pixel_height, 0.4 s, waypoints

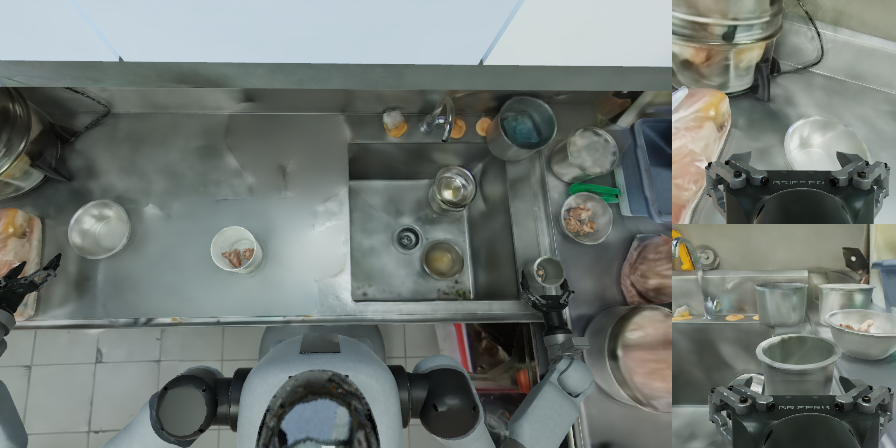R 633 1116 112, -1 25 97, 100 0 1, 102. L -704 992 126, -1 62 78, 96 -21 18, 101. Camera 1147, 3 98 21, 100 -3 0

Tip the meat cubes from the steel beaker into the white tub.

R540269030500500500431 L043257154500500500501
